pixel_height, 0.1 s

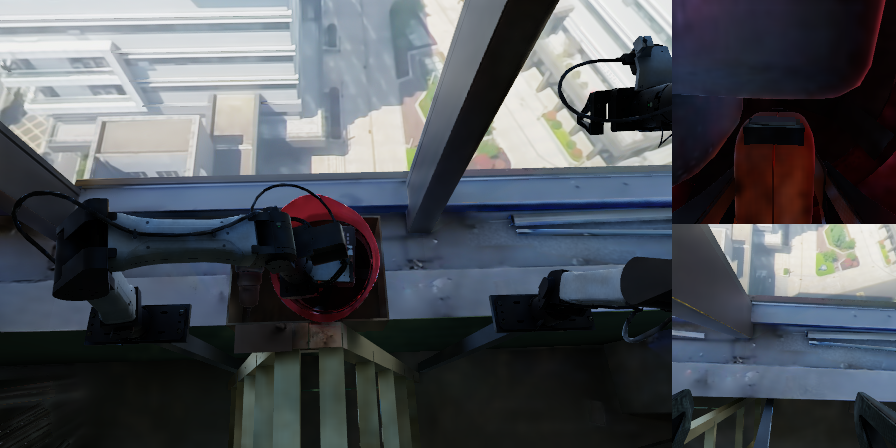R 480 594 464, -1 87 50, 100 -2 6, 98. L -54 817 235, 14 99 3, 6 2 -100, 46. Camera 1351, 1 92 40, 100 -1 0

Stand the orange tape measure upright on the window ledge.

R611117757 L307274577501500498491
